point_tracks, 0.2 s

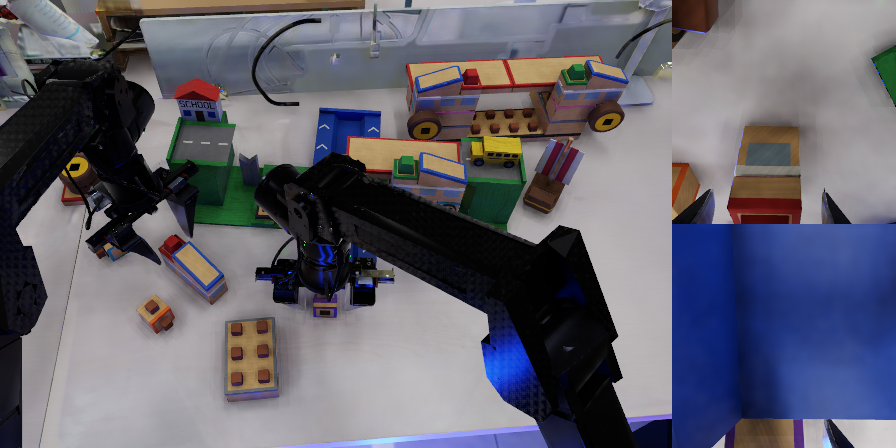R -14 105 763, -1 56 83, 100 3 0, 50. L -223 30 776, 24 71 66, 64 -63 44, 53. Camera 710, 1 -56 -83
0: (325.3, 256.8, 0.664)
1: (298.9, 302.3, 0.763)
2: (351.8, 303.9, 0.763)
10: (128.8, 178.2, 0.696)
11: (191.6, 228.8, 0.792)
12: (150.1, 263.5, 0.760)

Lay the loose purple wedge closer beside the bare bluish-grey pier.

0: (325.1, 256.6, 0.664)
1: (299.9, 302.1, 0.763)
2: (350.5, 303.6, 0.763)
10: (128.8, 178.4, 0.696)
11: (192.0, 228.6, 0.792)
12: (149.8, 264.0, 0.759)
